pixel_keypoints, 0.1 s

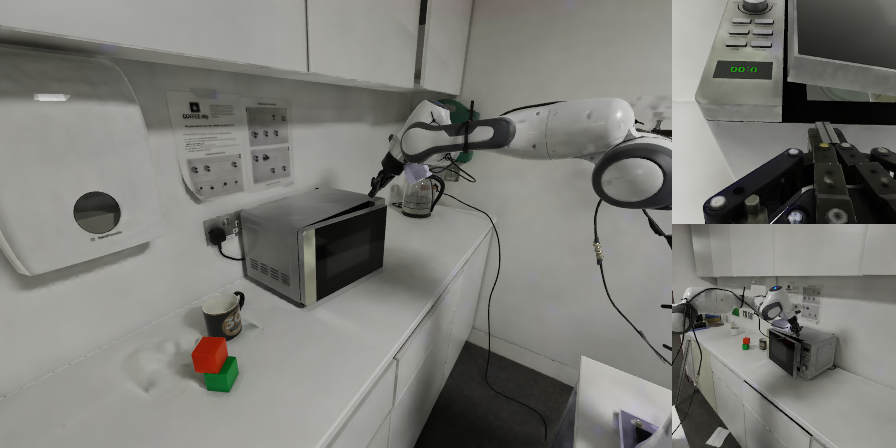R 123 -101 988, -45 66 61, -59 30 -75, 0. Camera 549, 0 -93 -36

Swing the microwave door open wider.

R552420504536461503533463504
